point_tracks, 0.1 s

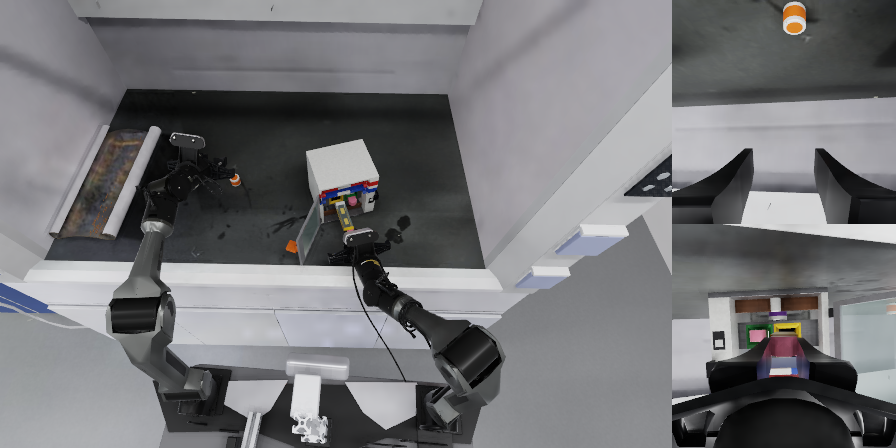R 41 29 988, -26 -58 77, -96 20 -18, 22. L -318 -166 952, 15 -45 88, -98 -16 9, 46. Camera 940, 1 -51 -86
0: (365.8, 264.2, 0.895)
1: (358.7, 233.3, 0.991)
2: (343.9, 236.5, 0.984)
10: (191.2, 175.6, 0.846)
11: (202.1, 158.6, 0.955)
12: (226.3, 162.3, 0.949)

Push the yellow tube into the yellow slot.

0: (364.2, 263.2, 0.902)
1: (353.3, 233.4, 0.997)
2: (346.3, 235.2, 0.994)
10: (191.2, 175.6, 0.846)
11: (202.1, 158.7, 0.955)
12: (226.3, 162.3, 0.949)
